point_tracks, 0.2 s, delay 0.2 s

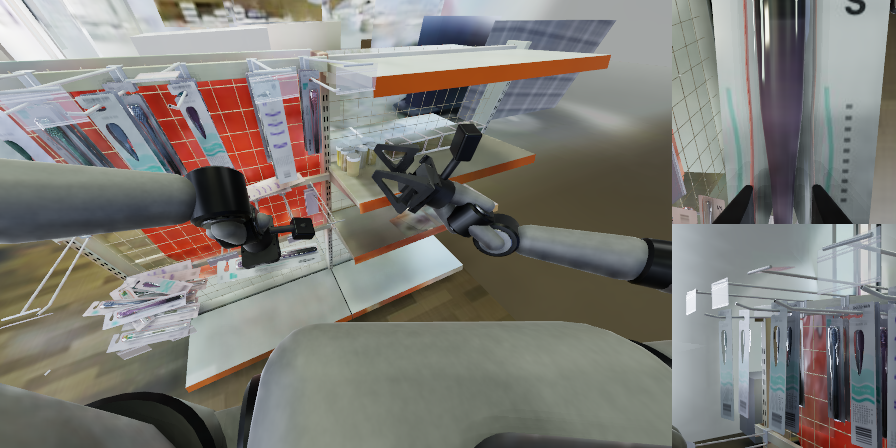R 76 -106 343, -90 -40 -19, 16 -71 69, 89. L -153 75 465, -2 52 86, 28 83 -49, 19. Base. Camera 1244, 0 -69 -72
0: (436.4, 191.9, 0.366)
1: (379.9, 179.6, 0.305)
2: (380.6, 147.8, 0.380)
10: (252.9, 231.5, 0.362)
11: (271.1, 264.3, 0.456)
12: (269.0, 248.9, 0.475)
base: (0.000, 0.000, 0.000)

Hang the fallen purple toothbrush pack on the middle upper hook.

0: (436.4, 191.9, 0.366)
1: (379.9, 179.6, 0.306)
2: (380.6, 147.9, 0.381)
10: (245.3, 225.3, 0.354)
11: (255.6, 255.2, 0.452)
12: (257.1, 241.2, 0.467)
